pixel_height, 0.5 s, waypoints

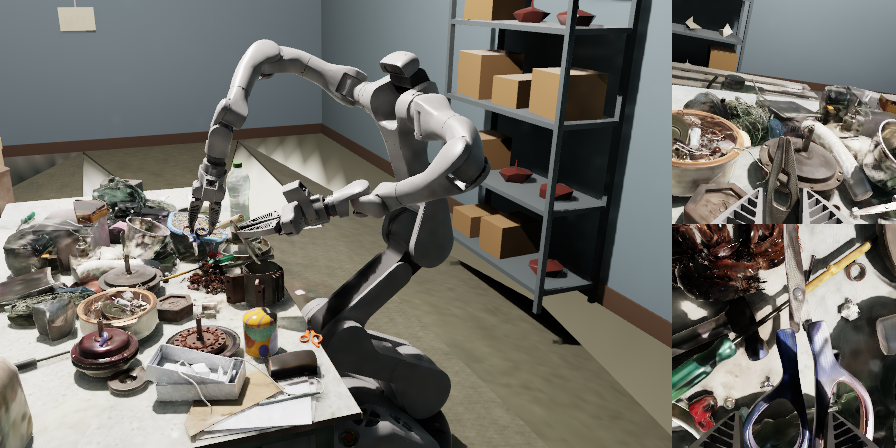R -431 723 1938, -27 95 12, -96 -25 -15, 50. L -251 626 1664, -95 31 9, 1 -24 97, 20. Base. Camera 859, 0 34 94, 100 0 0

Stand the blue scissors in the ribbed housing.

R207221178475437491459 L258234213506508524480 B500500500
